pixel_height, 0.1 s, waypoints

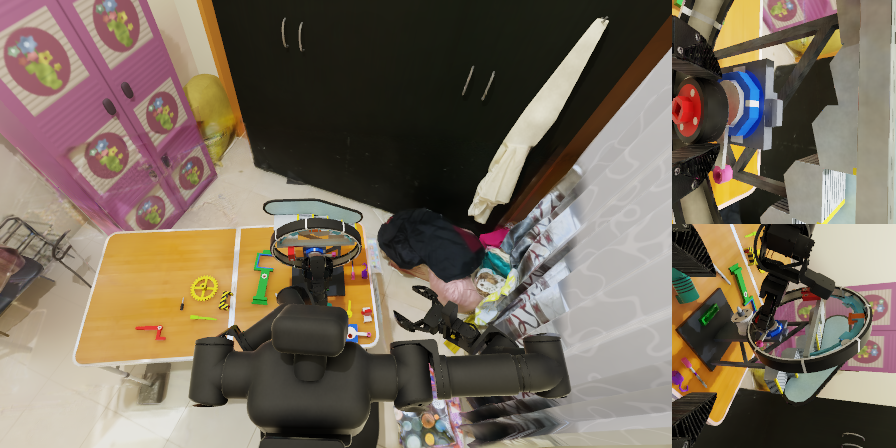R 240 1195 439, -74 27 62, 64 0 76, 105. L -51 1308 632, -6 51 86, 100 1 7, 63. Camera 1521, 2 85 52, 100 -2 0

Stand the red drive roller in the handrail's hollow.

R400298327500500500499 L317261213500501499459
